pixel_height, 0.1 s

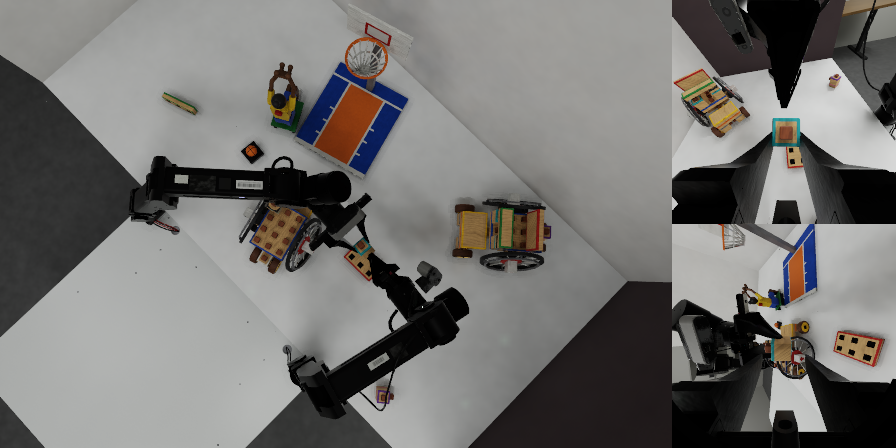R 92 1003 23, -51 48 71, 41 86 -29, 57. L 56 1019 64, 61 52 -59, -75 13 -65, 31. Camera 1233, 0 99 11, 100 0 0

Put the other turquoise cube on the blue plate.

R377263230499499500501 L339231217506486519469
